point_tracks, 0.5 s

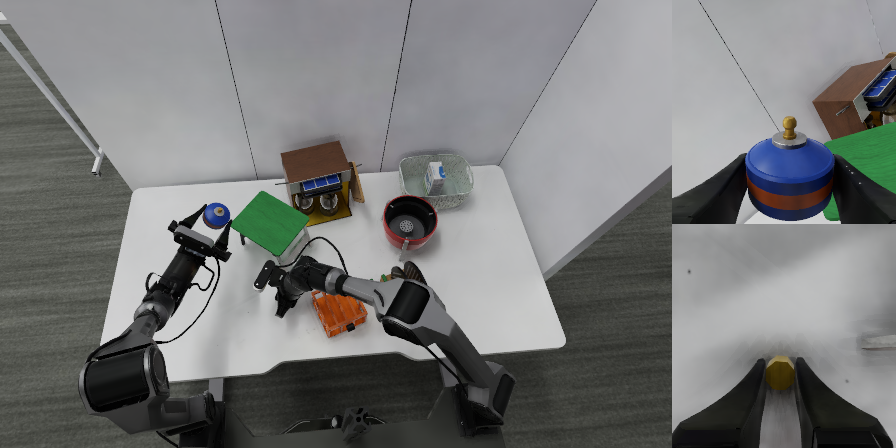R -139 193 1065, -33 37 87, 34 -81 48, 19. L -278 -15 920, 32 -77 56, 81 52 26, 58. Camera 1035, 0 -51 -86
0: (294.7, 285.6, 0.961)
1: (280.9, 303.0, 1.056)
2: (286.8, 290.0, 1.074)
10: (188.2, 260.2, 0.853)
11: (230.4, 226.4, 0.930)
12: (200.3, 208.6, 0.910)

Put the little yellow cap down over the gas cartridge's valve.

0: (294.5, 275.5, 0.915)
1: (279.4, 293.3, 1.010)
2: (284.4, 282.3, 1.025)
10: (188.2, 260.1, 0.853)
11: (222.7, 221.8, 0.925)
12: (208.2, 213.3, 0.915)
